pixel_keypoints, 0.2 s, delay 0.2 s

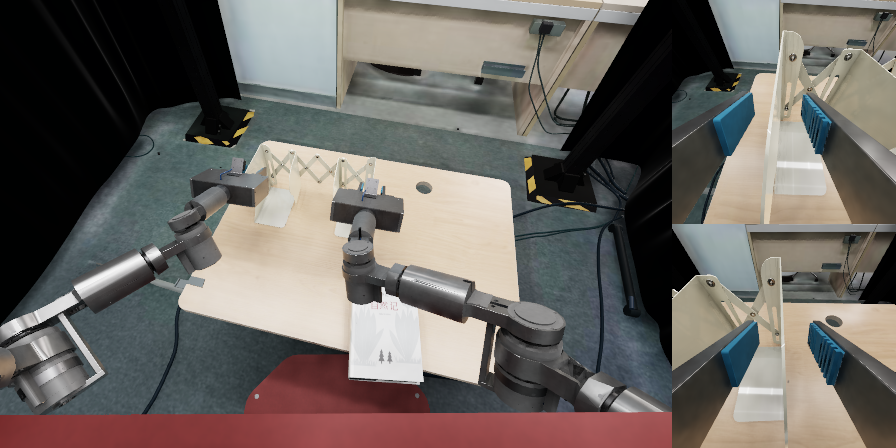R 88 -84 784, 17 -43 89, 98 17 -11, 45. L -211 -135 819, 17 -43 89, 98 16 -11, 43. Base. Head 0 56. Camera 748, 0 -55 -83

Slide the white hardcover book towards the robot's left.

R530478494521447496550455494 L397443493431423494404417494 B500500500
